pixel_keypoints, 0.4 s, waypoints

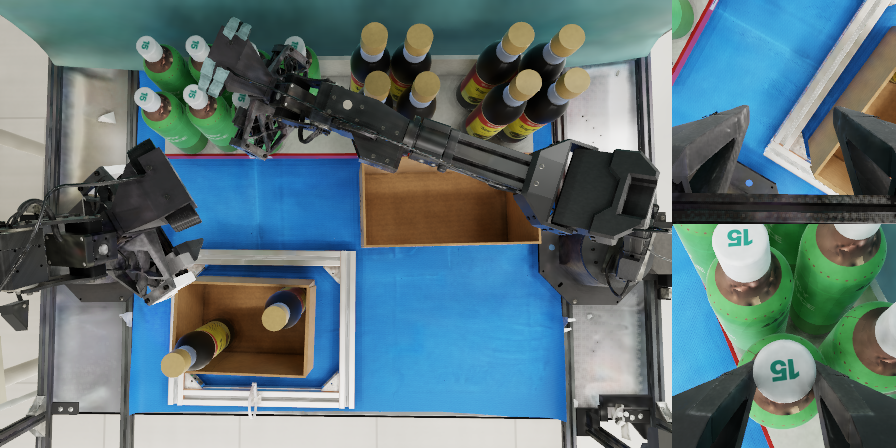R -137 -185 646, -62 -24 75, 41 -91 4, 28. L -191 1 539, 31 -13 94, 54 84 -6, 46. Camera 870, -2 -6 -100

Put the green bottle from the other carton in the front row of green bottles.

R453323511402348509420290511 L272526502363537501335467501
